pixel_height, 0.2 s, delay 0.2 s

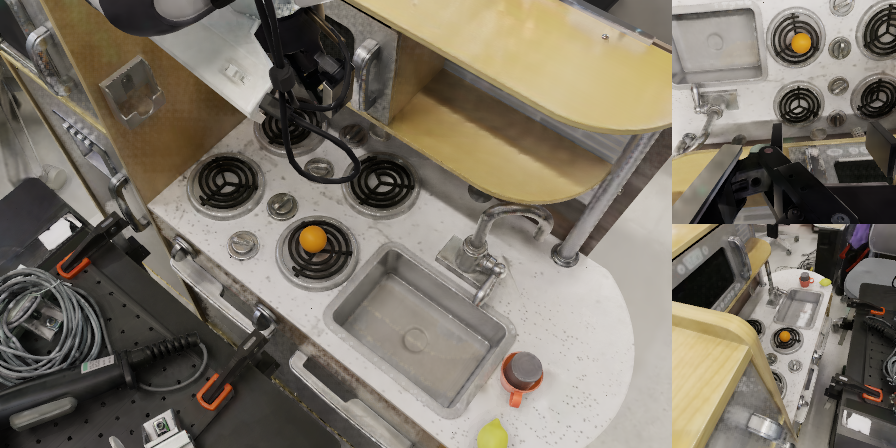R -35 513 447, 9 99 12, -74 -2 68, 63. Camera 913, 0 87 50, 100 0 0

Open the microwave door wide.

R331078385502496496492
